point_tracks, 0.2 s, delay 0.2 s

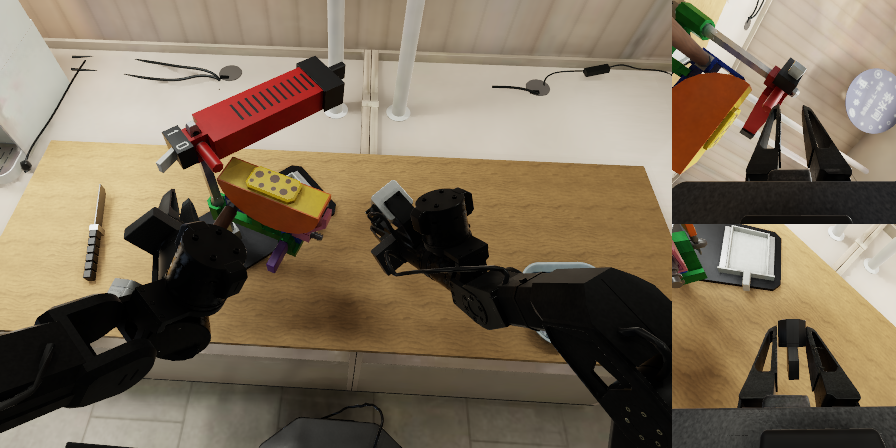R 76 1 718, -41 -32 86, 77 -62 14, 24. L -189 -26 538, -27 -66 71, -54 -50 -67, 19. Camera 774, 0 -53 -85
0: (427.0, 252.6, 0.615)
1: (373.0, 233.1, 0.715)
2: (393.7, 216.2, 0.721)
10: (180.7, 276.0, 0.454)
11: (165.6, 193.5, 0.525)
12: (190.6, 210.7, 0.551)

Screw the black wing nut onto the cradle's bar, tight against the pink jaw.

0: (414.7, 266.3, 0.616)
1: (366.0, 239.9, 0.716)
2: (379.9, 224.3, 0.715)
10: (176.2, 273.6, 0.463)
11: (160.1, 194.1, 0.535)
12: (185.2, 211.0, 0.562)
